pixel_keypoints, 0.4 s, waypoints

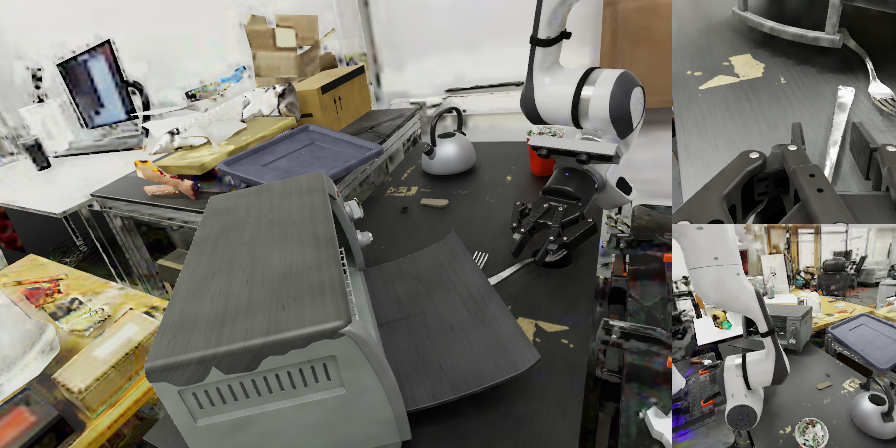R 313 49 701, -61 75 -25, -61 -25 75, 37. Camera 468, -20 -85 -48

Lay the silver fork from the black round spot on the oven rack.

R722474512702562518673547511
